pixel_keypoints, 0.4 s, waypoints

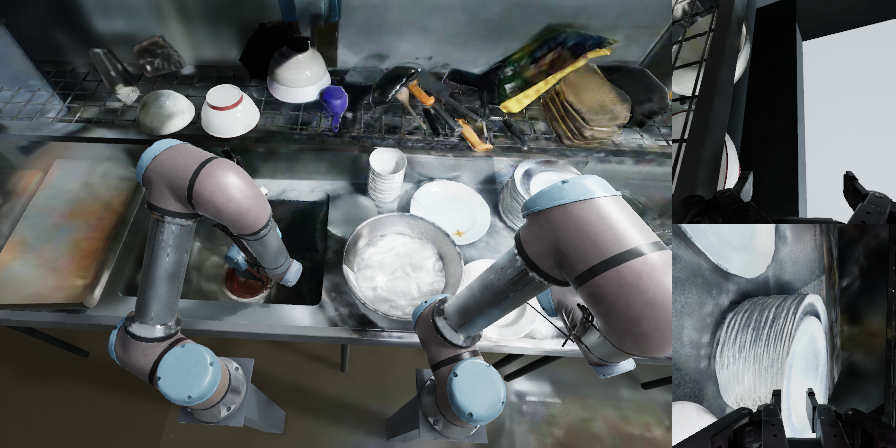R 663 -12 1007, 24 -45 86, 13 -87 -49, 27. L -320 -187 960, -35 -75 -56, -6 61 -79, 87. Camera 1002, -1 -55 -83

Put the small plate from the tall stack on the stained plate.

R742504540725485533730468538 L405450500376412496389383503
